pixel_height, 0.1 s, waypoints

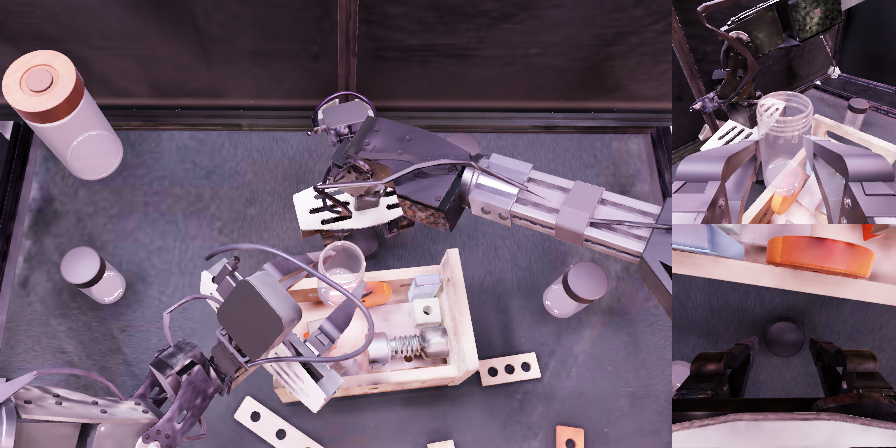R 29 718 268, -1 100 1, -97 -1 -24, 52. L 2 570 171, 69 24 69, 70 2 -71, 36. Camera 752, 0 93 36, 100 0 0

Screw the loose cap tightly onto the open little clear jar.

R363237022499500499501 L341275182501500500464
